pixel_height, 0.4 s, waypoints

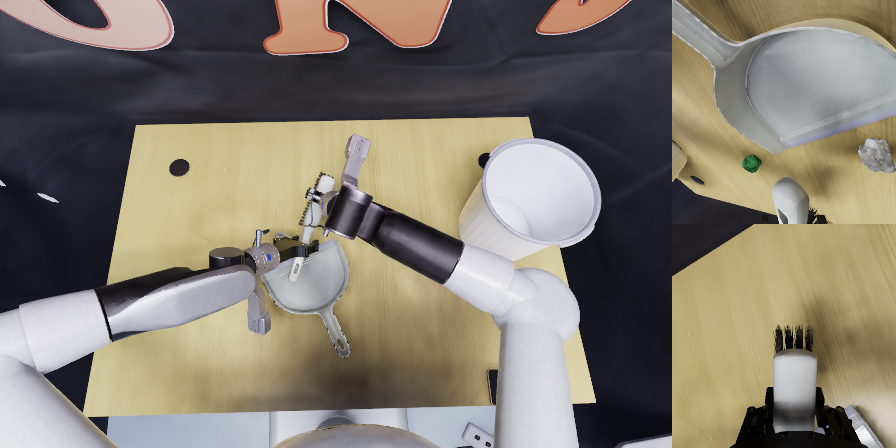R -35 826 372, -22 84 49, 89 38 -25, 36. L -74 842 266, 44 77 46, -89 34 30, 46. Camera 982, 0 94 35, 100 0 0

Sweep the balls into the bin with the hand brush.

R321198156500500500464 L304242139501500499455
